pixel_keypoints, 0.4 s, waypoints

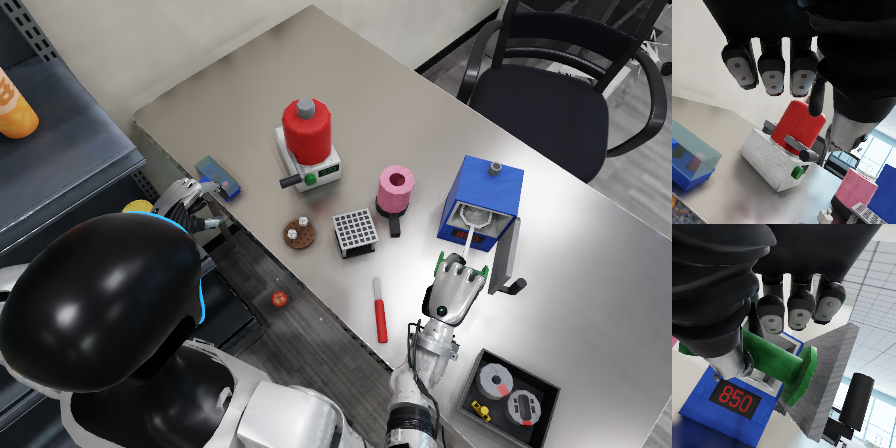R 208 81 731, 28 -32 91, -23 89 39, 20, tips 14 -89 135, 12 -123 135, 15 -88 86, 26 -92 78, 38 -100 70. L -194 -26 733, 85 15 50, 14 -99 7, 30, tips 5 82 131, 5 129 131, 11 95 81, 26 99 78, 41 102 69. Camera 781, 0 -45 -89

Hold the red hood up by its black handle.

R618635490622575498618589487t500501500i500501500l500500500 L312458500389454501385501500t500500500i500500500
